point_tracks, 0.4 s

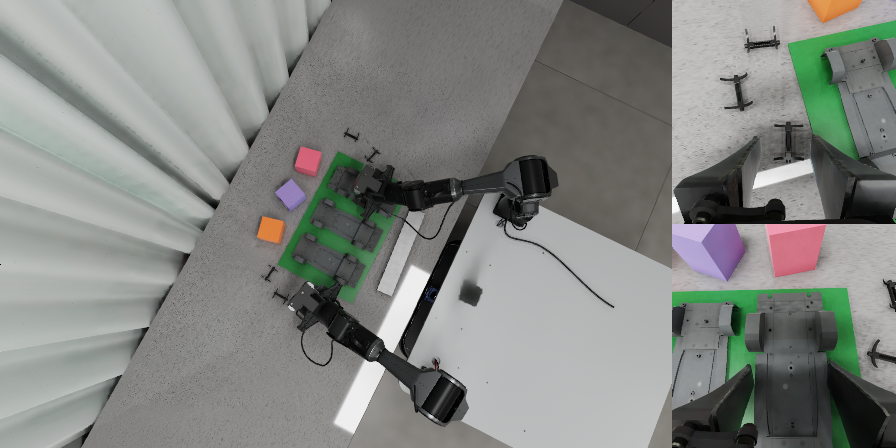R 71 -97 1320, -55 -15 82, 45 -88 14, 67. L -70 196 1276, -40 -20 90, 66 -74 12, 45. Camera 1327, 1 -15 -99
0: (389.3, 193.3, 1.221)
1: (354.7, 203.0, 1.313)
2: (368.5, 175.7, 1.326)
10: (327.0, 313.0, 1.168)
11: (318.1, 287.4, 1.280)
12: (302.2, 305.7, 1.272)

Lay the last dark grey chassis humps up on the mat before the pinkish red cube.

0: (387.9, 193.8, 1.237)
1: (355.2, 201.8, 1.331)
2: (367.2, 178.3, 1.342)
10: (326.7, 310.9, 1.193)
11: (317.9, 286.1, 1.304)
12: (302.6, 303.6, 1.296)
